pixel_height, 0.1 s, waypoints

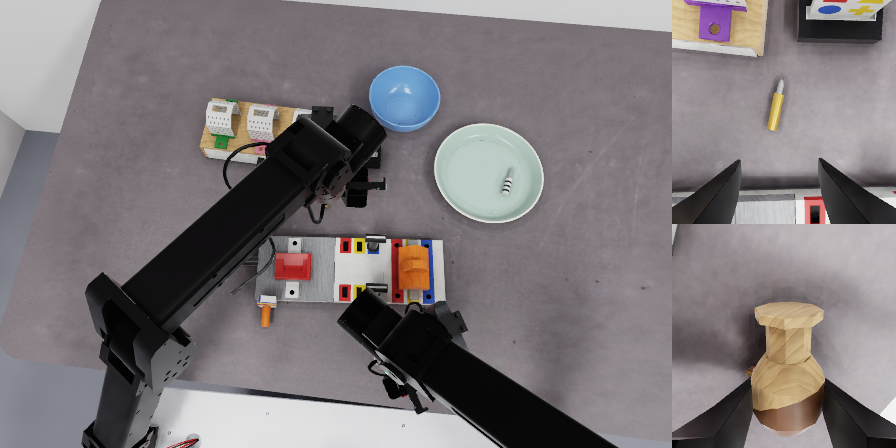R 85 737 16, 0 100 -1, 38 -1 -93, 40. L -12 659 267, 1 97 26, 100 -1 -3, 46. Camera 763, 0 95 31, 100 0 0

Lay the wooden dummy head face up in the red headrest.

R388357032501500501460 L327196114501501500540
